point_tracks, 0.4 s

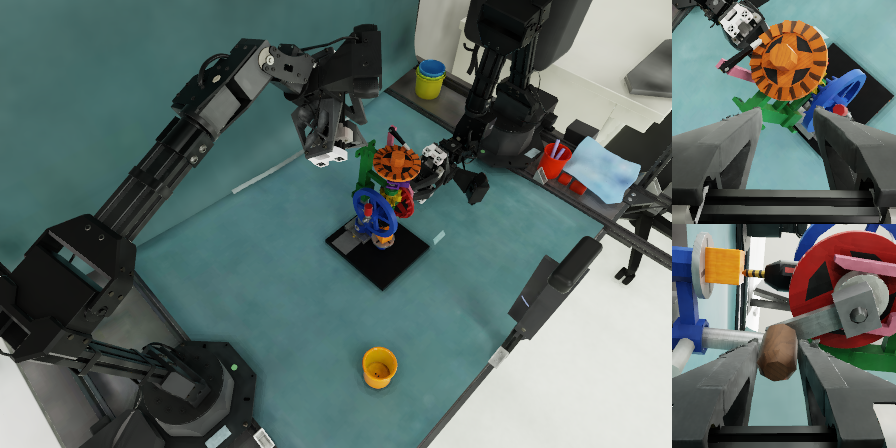R 141 -64 946, -72 56 -41, 8 -52 -85, 21. L 32 -137 658, 59 23 77, -1 96 -28, 31. Camera 824, 0 -60 -80
0: (438.6, 164.5, 0.995)
1: (400.9, 199.1, 0.964)
2: (404.9, 187.8, 0.928)
10: (305.4, 93.1, 0.565)
11: (358.3, 146.0, 0.651)
12: (358.1, 114.8, 0.665)

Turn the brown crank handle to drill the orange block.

0: (434.8, 144.9, 0.975)
1: (396.9, 178.4, 0.940)
2: (399.6, 169.3, 0.913)
10: (305.3, 93.0, 0.565)
11: (358.2, 145.7, 0.651)
12: (358.0, 114.8, 0.665)
